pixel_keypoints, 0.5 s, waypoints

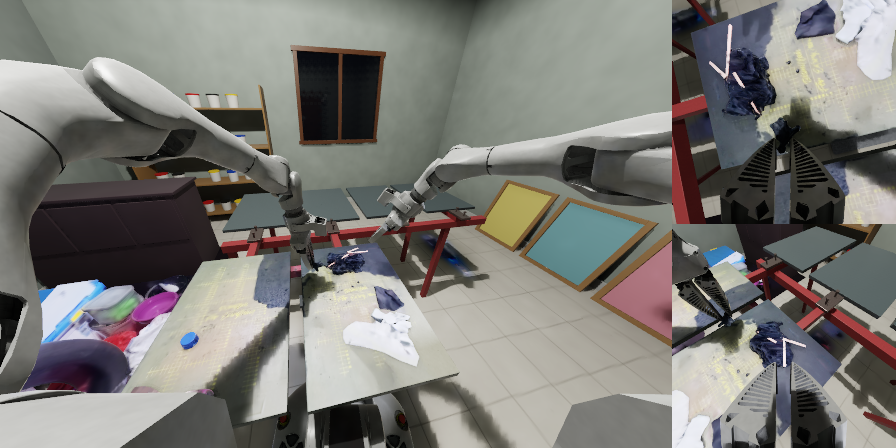R 154 58 775, -46 61 65, 50 -42 75, 23. L -99 157 744, 14 82 56, -8 57 -82, 25. Base. Camera 591, 0 -87 -50

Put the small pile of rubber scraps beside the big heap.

R556494500535526494540516506 L502528496509568497507560486 B500500500
